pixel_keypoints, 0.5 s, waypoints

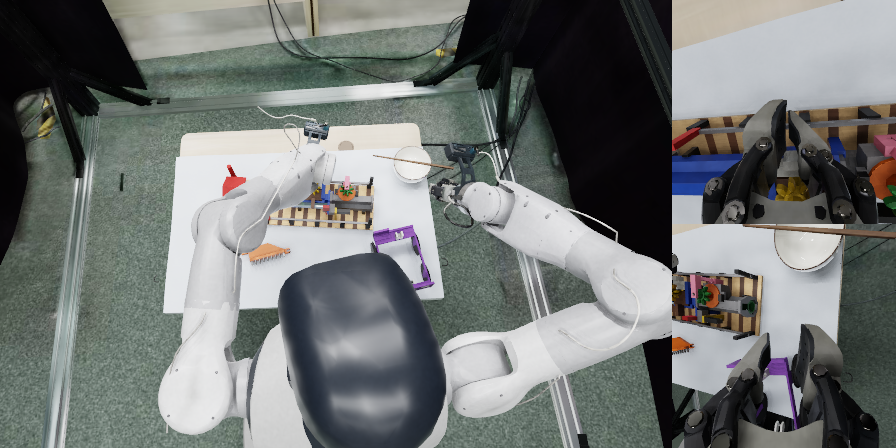R 259 -93 1127, -33 -24 91, 93 8 36, 23. L -61 -169 1284, -2 -12 99, 98 17 5, 0. Camera 1235, 0 -34 -94

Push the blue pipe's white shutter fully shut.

R626459500591446499606448501 L479419496483421496476419496
